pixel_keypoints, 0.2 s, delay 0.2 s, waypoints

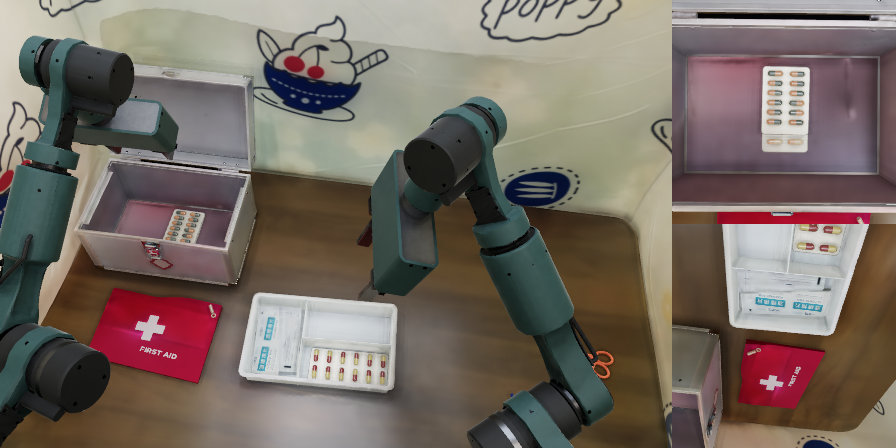R 40 54 789, -34 53 78, -1 83 -56, 73. L -286 -111 898, 6 20 98, 99 12 -8, 71. Camera 924, 0 -58 -82

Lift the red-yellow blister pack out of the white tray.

R576504519532527516551624525 L274347503336396502281386502
